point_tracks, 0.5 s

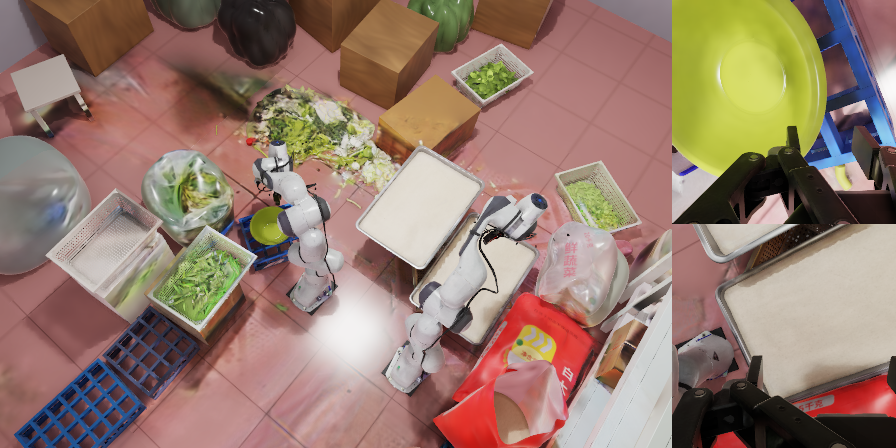R 631 59 2216, -22 41 89, 87 -33 37, 88. L -287 -117 2753, -6 75 66, 10 -65 75, 43. Camera 2611, 1 -46 -89
0: (508.2, 226.7, 2.110)
1: (482.8, 243.4, 2.196)
2: (503.4, 234.2, 2.236)
10: (278.2, 181.3, 2.674)
11: (279.6, 196.7, 2.777)
12: (277.3, 204.6, 2.729)

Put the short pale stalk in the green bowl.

0: (508.2, 226.7, 2.110)
1: (482.8, 243.4, 2.196)
2: (503.3, 234.2, 2.236)
10: (311.3, 187.7, 2.667)
11: (313.1, 199.5, 2.780)
12: (308.6, 209.1, 2.738)
